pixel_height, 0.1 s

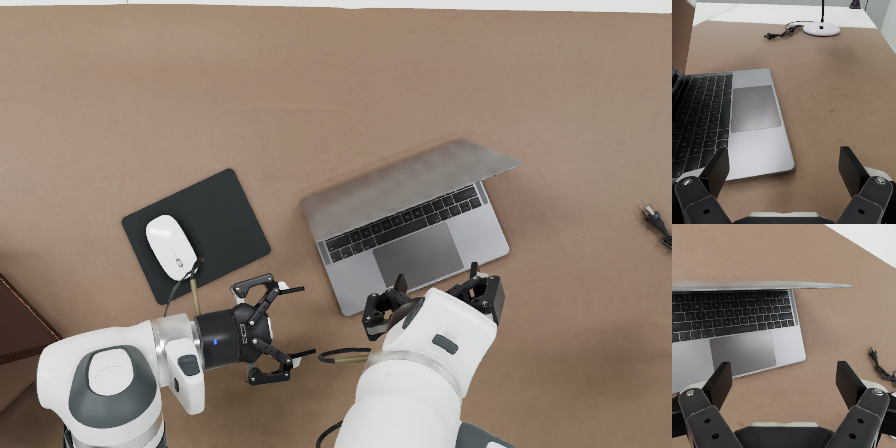R 134 623 5, 31 81 50, 89 -43 14, 87. L -29 772 -59, 91 38 17, 18 0 -98, 88. Camera 879, 1 99 11, 100 -1 0

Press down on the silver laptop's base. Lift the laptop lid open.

R438274258500500500501 L309319108500500500500
